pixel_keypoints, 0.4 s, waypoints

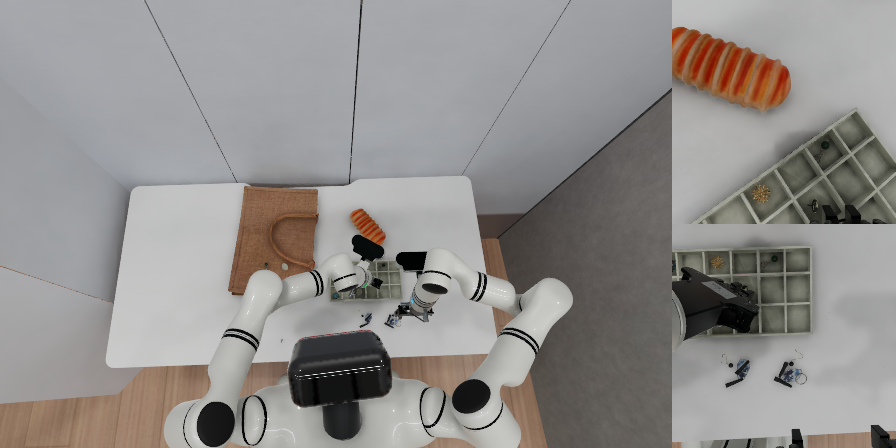R 207 246 1106, 0 45 90, 100 -3 1, 59. L 111 169 1262, 29 15 95, 84 45 -32, 11. Camera 1303, 0 -35 -94

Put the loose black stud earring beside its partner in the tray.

R584616500561635500590633500 L528579511539583511534578509
